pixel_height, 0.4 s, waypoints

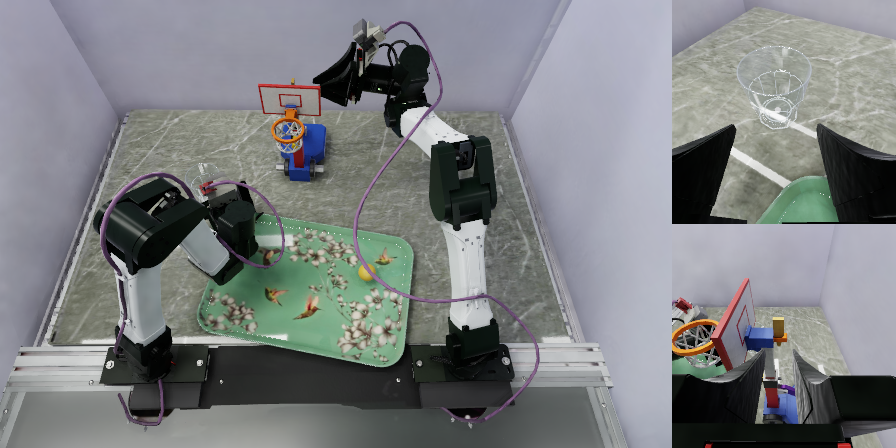R -29 584 710, -99 -13 4, 4 -3 100, 29. L -275 807 562, -52 9 85, 85 0 52, 85. Camera 878, 1 85 53, 100 -1 0

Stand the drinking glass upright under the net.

R318083295500500500501 L206186050500499500501
